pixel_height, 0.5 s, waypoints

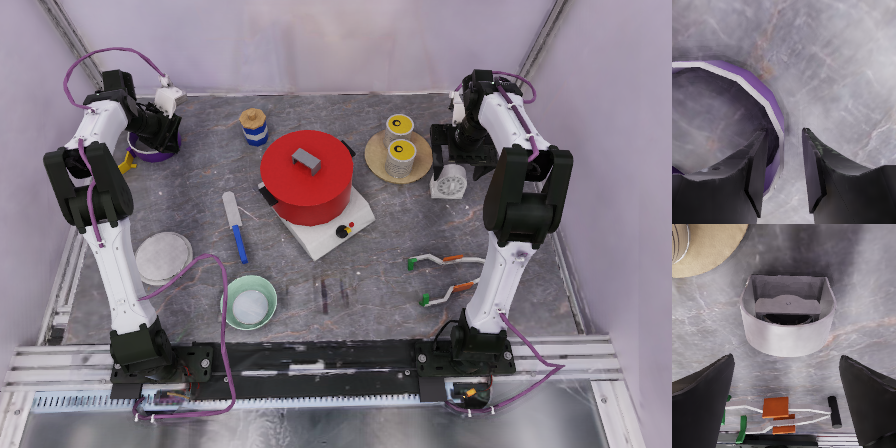R 293 807 565, -2 99 16, 100 2 -2, 87. L -420 865 691, 33 83 45, 81 0 -59, 29. Camera 903, 1 88 47, 100 -1 0

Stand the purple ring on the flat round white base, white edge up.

R456173096500500500501 L171142044502500501501
